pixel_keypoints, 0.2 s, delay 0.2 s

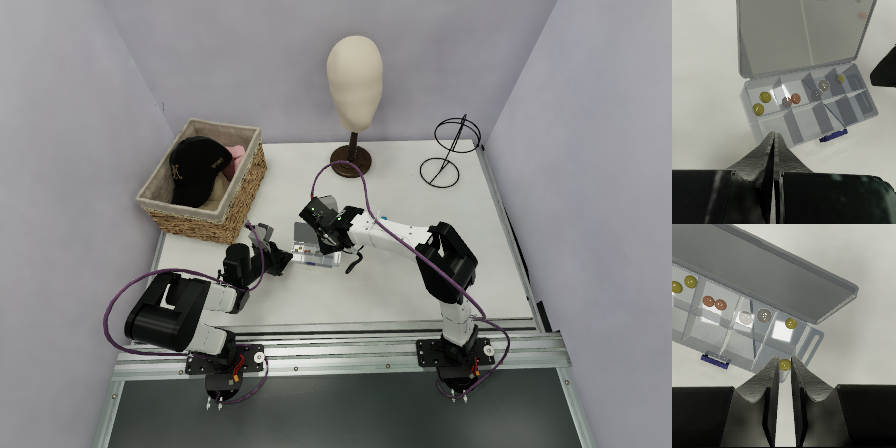R -20 70 996, -14 8 99, 96 -22 16, 10. L -141 93 1007, 59 -46 66, 80 21 -57, 0. Camera 945, 0 -53 -85

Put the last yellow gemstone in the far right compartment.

R494533504486528505492526503 L423584504455553509450551508
